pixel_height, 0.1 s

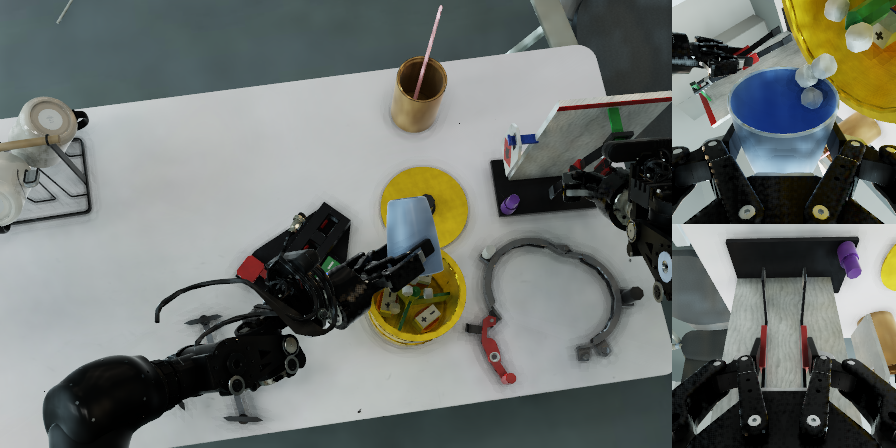R 385 1053 377, -6 81 58, -100 -1 -8, 47. L 109 1018 252, 74 33 59, -53 82 21, 74. Camera 1219, 0 96 27, 100 0 0

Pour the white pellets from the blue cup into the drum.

R589172165500500500497 L417249205511505509460
